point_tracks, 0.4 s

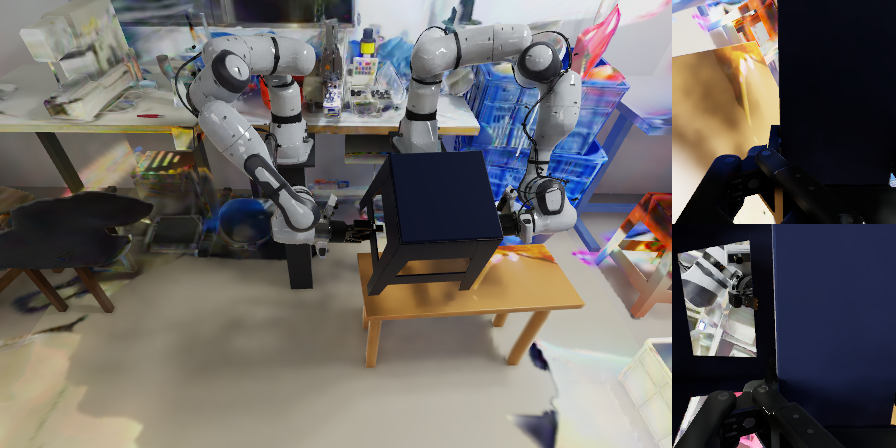R 412 19 1231, -99 11 13, 16 37 91, 72. L 138 29 1220, 98 3 22, 21 -39 -90, 72. Camera 750, 0 -74 -67
0: (498.7, 225.7, 1.216)
1: (462.9, 224.5, 1.189)
2: (458.9, 234.5, 1.273)
10: (342.5, 231.8, 1.193)
11: (382.7, 227.5, 1.178)
12: (373.8, 237.8, 1.261)

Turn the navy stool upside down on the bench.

0: (504.3, 215.4, 1.179)
1: (466.5, 216.9, 1.171)
2: (463.4, 218.1, 1.222)
10: (342.4, 221.7, 1.158)
11: (381.7, 219.8, 1.161)
12: (376.1, 221.2, 1.211)
